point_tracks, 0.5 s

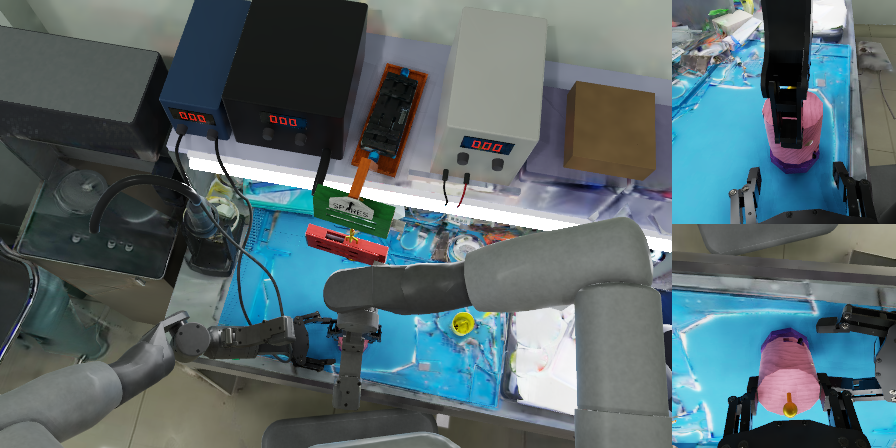R 32 204 1038, 0 38 93, -100 -8 3, 55. L -16 220 1073, 92 7 38, 8 93 -37, 69. Camera 1163, 0 -37 -93
0: (356.4, 322.3, 0.927)
1: (374.5, 338.4, 1.037)
2: (333.4, 334.8, 1.039)
10: (265.5, 341.8, 1.027)
11: (329.4, 365.2, 1.056)
12: (325.7, 317.7, 1.089)

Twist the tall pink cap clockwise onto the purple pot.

0: (356.2, 323.2, 0.933)
1: (371.5, 338.9, 1.043)
2: (336.1, 335.7, 1.045)
10: (265.5, 341.9, 1.027)
11: (329.5, 365.6, 1.056)
12: (325.7, 317.5, 1.089)
